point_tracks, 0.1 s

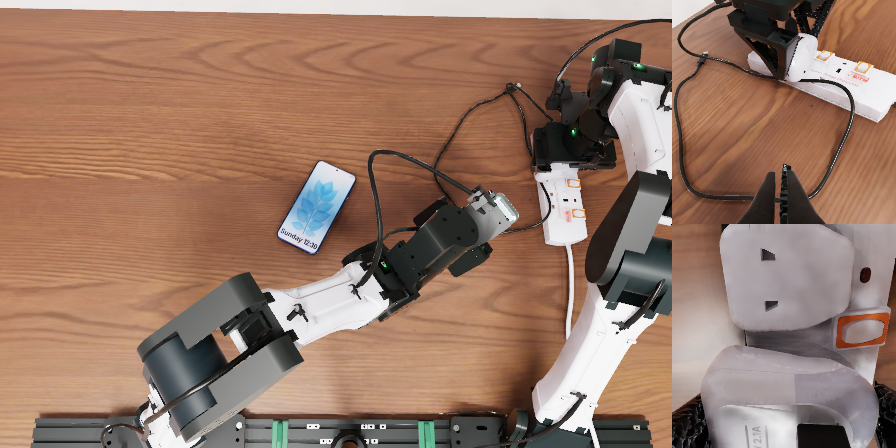R 367 -98 944, -4 30 95, 100 0 4, 69. L 209 -15 831, 66 -39 64, 58 81 -9, 0. Camera 898, 2 -33 -94
0: (591.2, 132.2, 0.830)
1: (531.1, 164.9, 0.942)
2: (583.5, 165.1, 0.946)
10: (434.2, 248.7, 0.753)
11: (483.1, 219.6, 0.830)
12: (474.8, 208.5, 0.831)

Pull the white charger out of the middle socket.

0: (588.4, 139.8, 0.806)
1: (539.3, 169.7, 0.921)
2: (568.3, 169.9, 0.922)
10: (434.0, 248.8, 0.753)
11: (482.9, 219.6, 0.830)
12: (474.7, 208.5, 0.832)
